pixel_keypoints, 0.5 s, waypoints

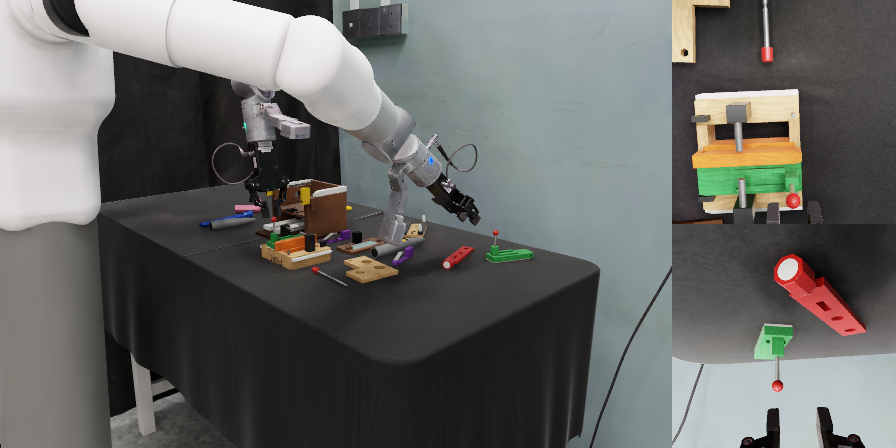R 250 -15 1063, 64 54 55, -52 -22 82, 25. L -128 -28 1100, 13 99 9, -78 16 -60, 20. Camera 360, -1 -97 -26

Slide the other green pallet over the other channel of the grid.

R608447533653507515641498514 L428388499426482498445477502
